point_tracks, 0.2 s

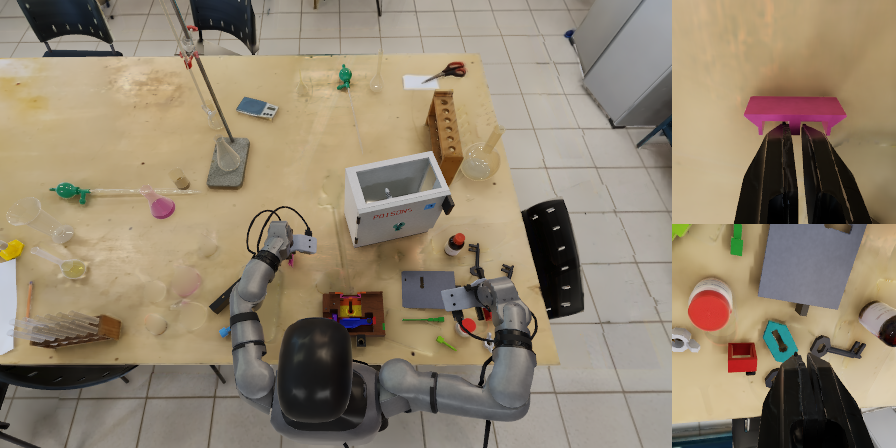R 331 173 869, 3 20 98, -20 -96 20, 2. L -144 98 1060, 2 44 90, 0 90 -44, 6. Camera 1024, -1 -44 -90
0: (488.5, 293.3, 0.752)
1: (470.6, 298.0, 0.867)
2: (468.2, 289.3, 0.872)
10: (282.6, 240.5, 0.953)
11: (288.4, 260.4, 1.055)
12: (288.9, 252.5, 1.066)

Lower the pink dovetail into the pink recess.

0: (488.5, 293.4, 0.752)
1: (470.6, 297.9, 0.867)
2: (468.2, 289.5, 0.871)
10: (282.5, 239.8, 0.946)
11: (288.5, 259.0, 1.049)
12: (288.9, 252.8, 1.058)
